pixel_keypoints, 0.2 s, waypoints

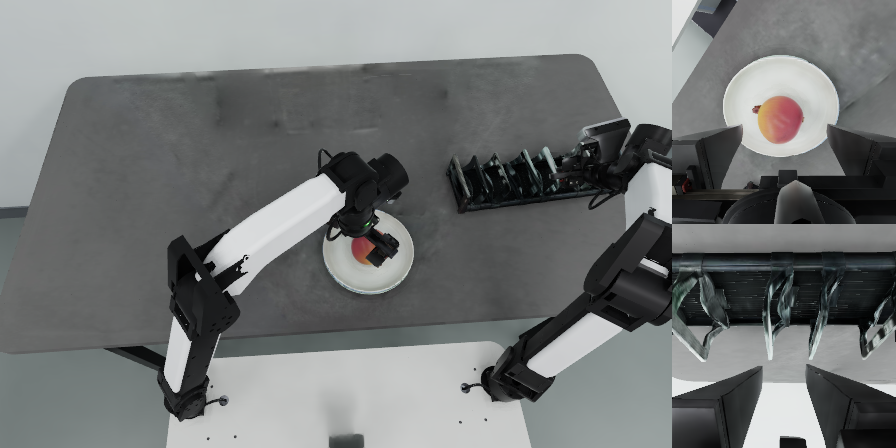R 499 -118 891, -9 -20 98, -99 12 -7, 33. L 40 30 787, 6 37 93, -73 -62 29, 87. Camera 859, 0 -47 -88

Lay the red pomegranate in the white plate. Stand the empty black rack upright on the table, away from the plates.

done
